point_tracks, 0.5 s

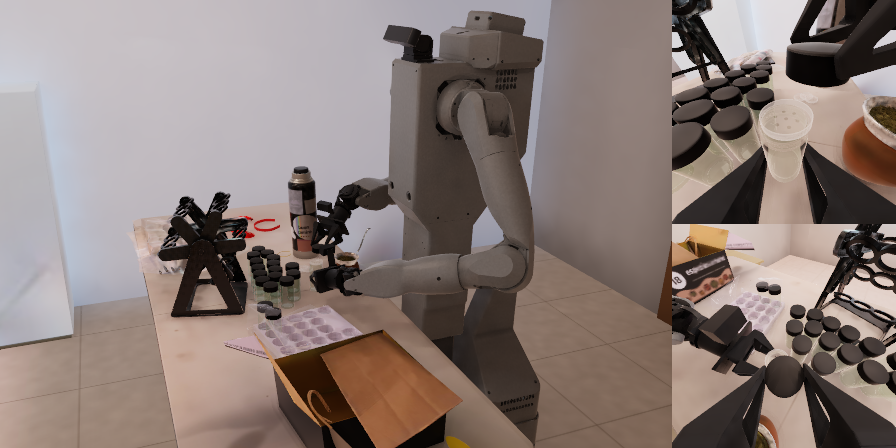R -52 67 2000, -49 74 -47, -82 -20 53, 44. L -58 164 1994, -53 0 85, 83 -20 52, 38. Camera 914, 0 -94 -34
0: (338.0, 217.3, 2.057)
1: (327.8, 247.6, 1.984)
2: (311.2, 243.2, 2.017)
10: (338.0, 279.5, 1.893)
11: (325.1, 274.5, 2.009)
12: (309.5, 279.0, 1.979)

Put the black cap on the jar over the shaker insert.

0: (337.4, 221.9, 2.037)
1: (325.9, 252.3, 1.965)
2: (311.9, 248.5, 1.993)
10: (338.0, 279.5, 1.893)
11: (323.6, 275.0, 2.006)
12: (311.2, 278.5, 1.983)
